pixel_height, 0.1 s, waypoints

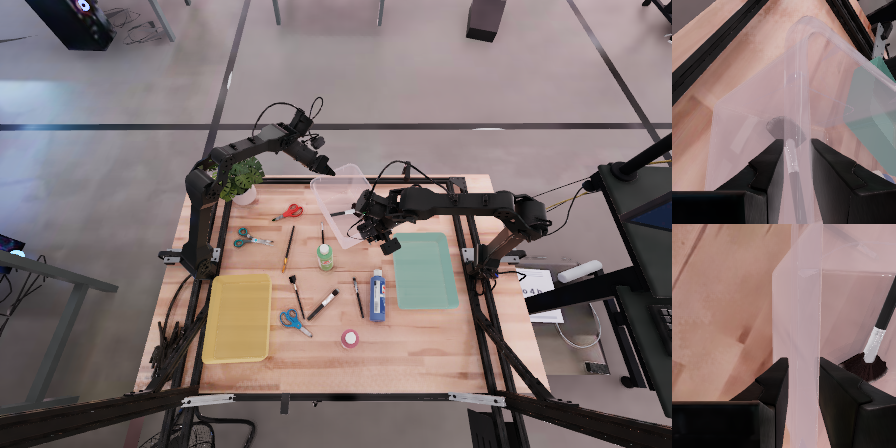R 99 791 353, -32 93 16, -45 -30 84, 13. L -21 781 563, 77 60 -19, 36 -67 -65, 13. Camera 925, -1 90 43, 100 1 0

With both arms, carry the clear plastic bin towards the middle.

R369230131500500499523 L331174142499500501522
